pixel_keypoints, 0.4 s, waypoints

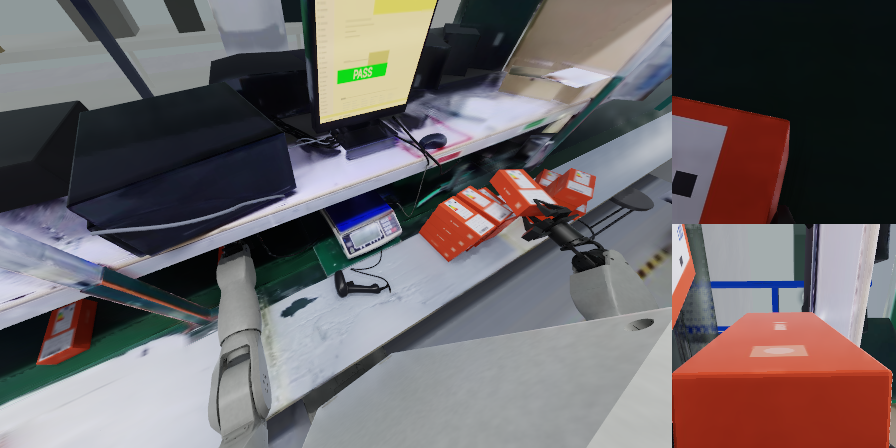R 660 -57 639, -28 -77 58, 0 -60 -80, 53. L -447 90 893, -35 -8 93, 87 -40 30, 0. Base. Head -29 54. Camera 791, 0 -59 -81

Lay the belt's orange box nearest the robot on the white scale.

R740512518696480506711463523 L400535493406526493402528493 B500500500
